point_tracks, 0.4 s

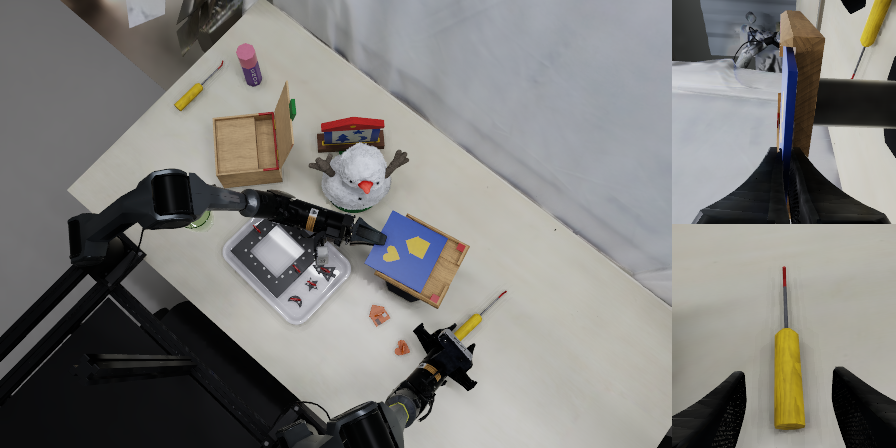R 270 249 1185, 61 -39 69, 66 73 -17, 50. L 90 34 1145, 95 31 -7, 0 24 97, 4. Camera 1273, 0 -24 -97
0: (433.4, 370.4, 1.102)
1: (449.2, 326.4, 1.191)
2: (471.7, 351.1, 1.178)
10: (324.8, 222.5, 1.154)
11: (378.5, 241.2, 1.157)
12: (379.5, 238.8, 1.134)

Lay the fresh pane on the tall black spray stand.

0: (433.3, 370.5, 1.102)
1: (449.1, 326.5, 1.191)
2: (471.7, 351.2, 1.178)
10: (325.8, 223.1, 1.152)
11: (379.6, 241.8, 1.154)
12: (380.4, 239.9, 1.134)
